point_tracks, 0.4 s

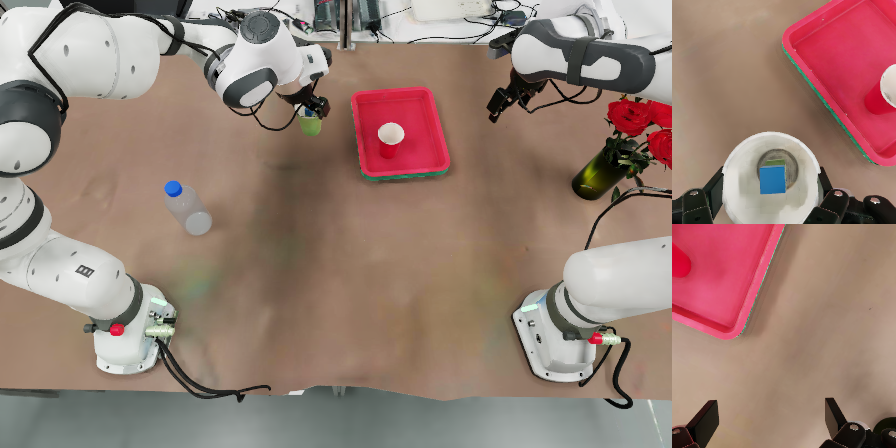R 420 -273 985, 0 43 90, 86 -46 22, 88. L -70 -297 1042, 19 13 97, 87 43 -23, 72. Camera 1034, -1 -43 -90
0: (527.5, 75.7, 0.877)
1: (489.6, 121.9, 0.974)
2: (523.4, 104.5, 0.997)
10: (296.1, 88.8, 0.925)
11: (324.6, 116.5, 1.032)
12: (294.1, 103.5, 1.052)

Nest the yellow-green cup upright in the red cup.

0: (527.5, 75.6, 0.877)
1: (489.7, 121.8, 0.974)
2: (523.4, 104.5, 0.997)
10: (329.7, 84.3, 0.925)
11: (347.9, 111.0, 1.035)
12: (331.0, 102.4, 1.048)
